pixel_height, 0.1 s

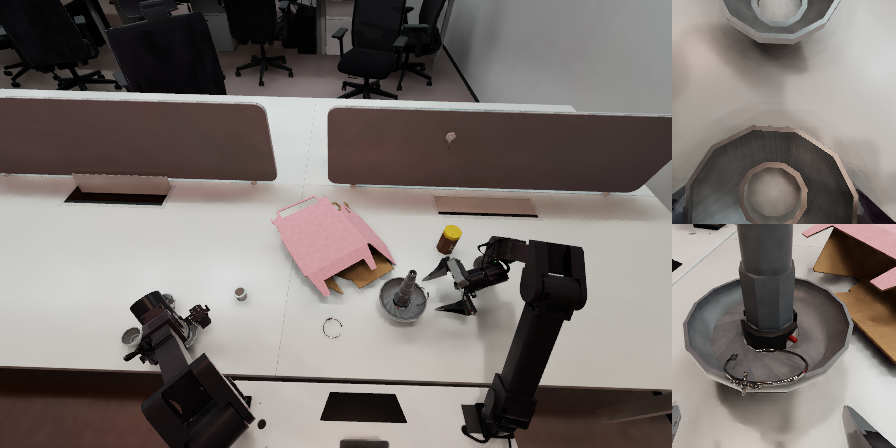R 282 754 380, -92 36 -17, -18 1 98, 87. L -392 790 275, -30 91 30, 71 0 71, 82. Camera 817, 1 77 64, 100 -2 0

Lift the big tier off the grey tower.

R433293065500500500501 L182334026500500499490
